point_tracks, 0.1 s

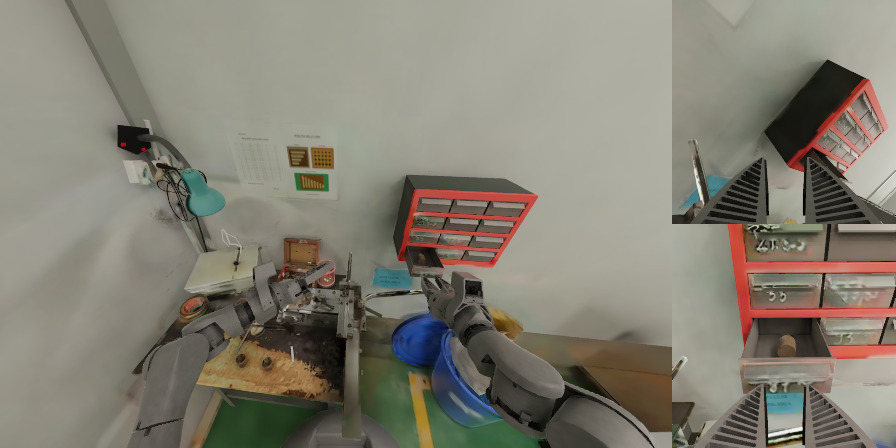R 300 177 594, 11 -15 98, 99 7 -10, 34. L -31 137 601, 76 -33 56, 50 -24 -83, 35. Base. Camera 757, 1 -84 -54
0: (449.1, 301.2, 0.477)
1: (422.0, 279.2, 0.597)
2: (440.0, 281.0, 0.592)
10: (292.8, 285.8, 0.534)
11: (330.4, 266.3, 0.578)
12: (322.5, 267.2, 0.623)
base: (0.000, 0.000, 0.000)

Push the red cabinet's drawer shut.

0: (445.7, 294.9, 0.493)
1: (419.6, 274.8, 0.614)
2: (437.5, 276.5, 0.608)
10: (292.8, 285.9, 0.534)
11: (330.5, 266.3, 0.578)
12: (322.4, 267.2, 0.624)
